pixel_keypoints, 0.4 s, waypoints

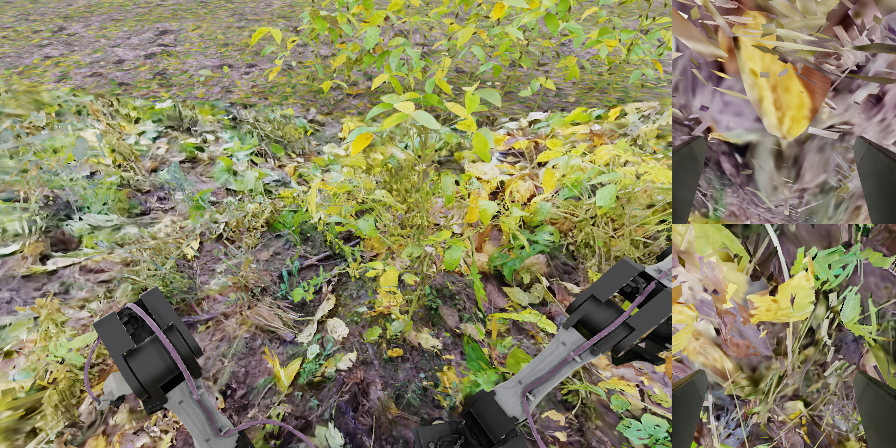R 648 287 800, 10 95 28, -96 17 -22, 87. L -377 388 885, -20 81 55, -61 -54 58, 87. Camera 987, 0 -72 -69

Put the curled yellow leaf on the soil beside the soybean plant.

R804624500816688500778707500 L347720560341738552359787558
